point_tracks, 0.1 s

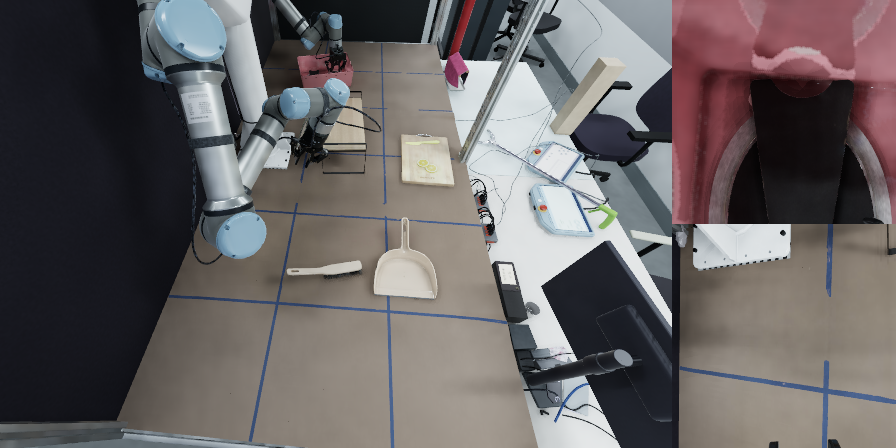R -124 -223 1045, -42 50 76, 91 26 33, 36. L -1 -960 1845, 1 57 82, -97 21 -14, 41. Camera 1014, -1 -56 -83
0: (313.9, 138.9, 0.954)
1: (294.6, 160.1, 1.035)
2: (309.2, 165.2, 1.054)
10: (335.6, 55.2, 1.746)
11: (331.2, 75.5, 1.841)
12: (340.3, 74.1, 1.849)

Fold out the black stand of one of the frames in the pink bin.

0: (313.9, 138.8, 0.954)
1: (294.6, 160.1, 1.035)
2: (309.3, 165.2, 1.054)
10: (335.6, 55.2, 1.746)
11: (334.2, 75.1, 1.844)
12: (337.4, 74.6, 1.847)
